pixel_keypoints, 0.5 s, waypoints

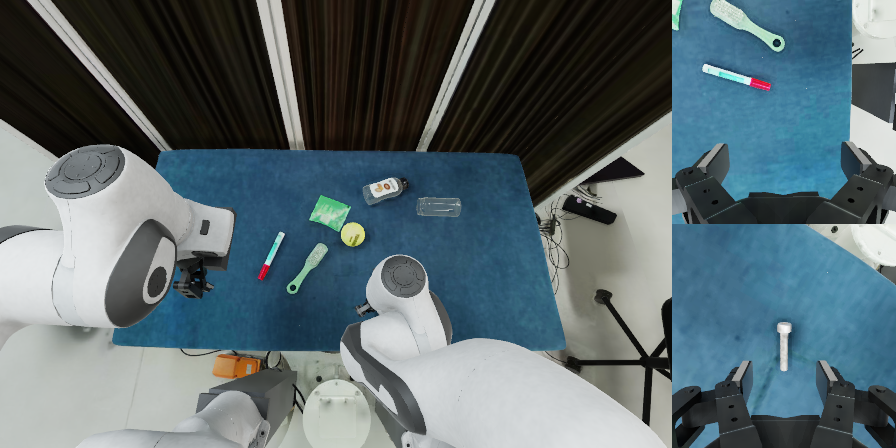R 106 195 807, 1 35 94, -87 47 -17, 50. L -232 72 605, 1 38 93, -5 92 -38, 85. Camera 894, 0 -35 -94

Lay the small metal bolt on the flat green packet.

R548607521554605519528628517
